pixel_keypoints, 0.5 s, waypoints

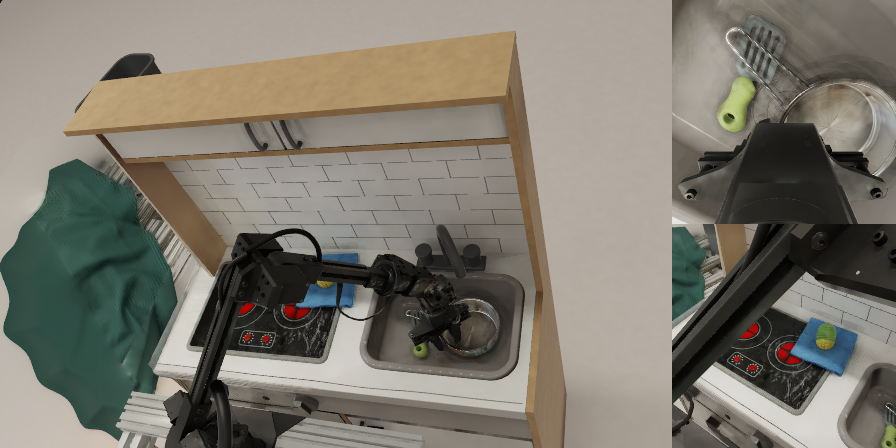R 175 181 1005, 33 62 72, 88 -47 1, 22. Camera 913, -32 -62 -72

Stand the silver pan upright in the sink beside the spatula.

R583588435581670442625634441
